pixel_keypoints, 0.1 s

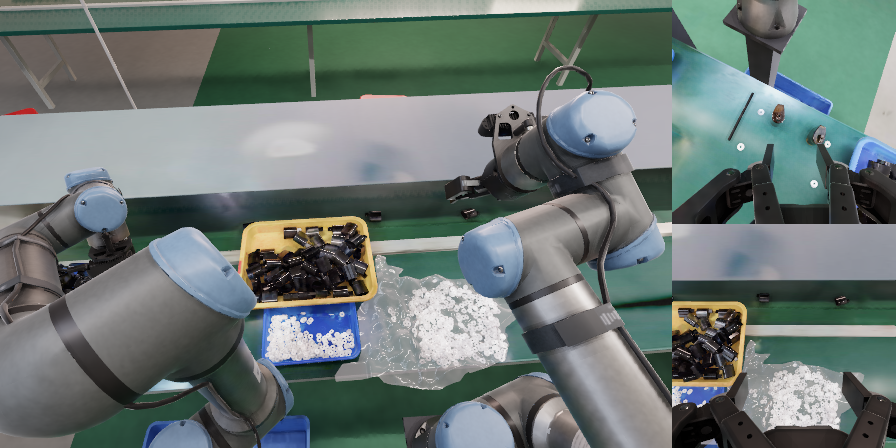R 268 -52 685, -5 18 98, 100 -7 6, 87. L -457 195 804, 11 93 35, -86 26 -44, 43. Camera 908, -1 -64 -77

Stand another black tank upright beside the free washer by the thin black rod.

R669431500609463500665458500 L304542547299615549331599558
